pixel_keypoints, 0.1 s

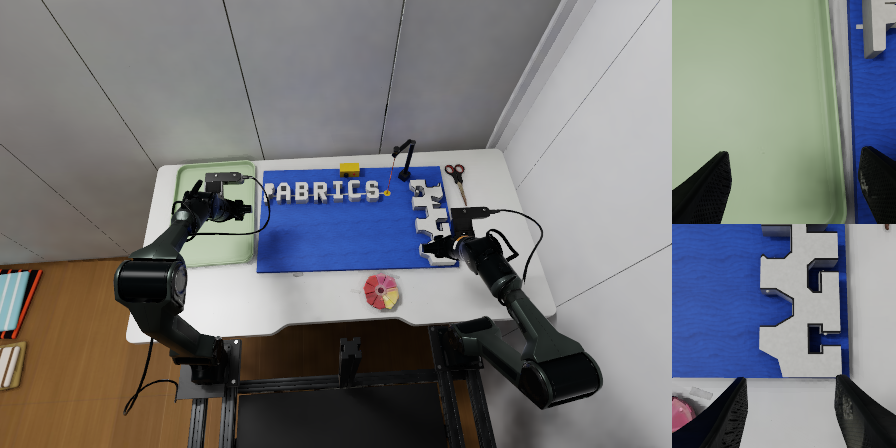R 286 50 973, -3 -3 100, 100 -5 3, 50. L -305 -35 1056, -4 3 100, 100 -3 4, 68. Camera 1057, 0 -47 -88

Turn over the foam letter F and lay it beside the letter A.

R627535500596530500625528500 L374482485404483487370485487
